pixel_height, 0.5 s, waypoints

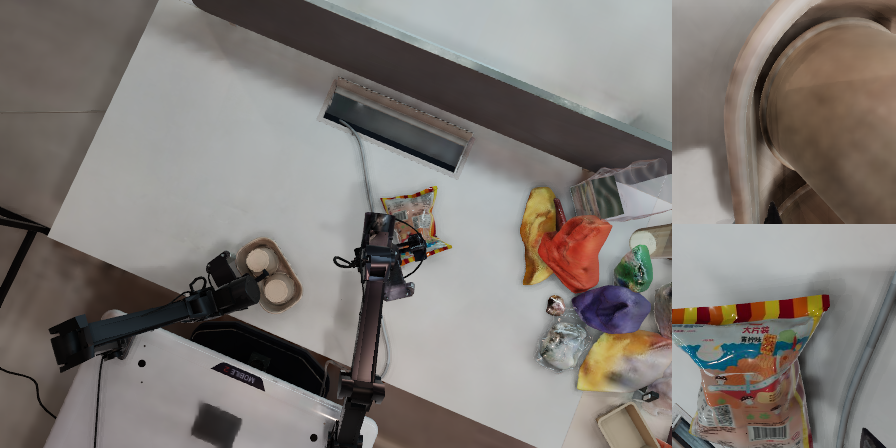R 144 1372 53, 36 93 7, -91 36 -22, 87. L -195 1457 -27, 30 94 19, 78 -35 52, 4. Camera 1520, 0 100 9, 100 0 0

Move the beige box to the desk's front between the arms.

R397252147499500500501 L260295035502504499496
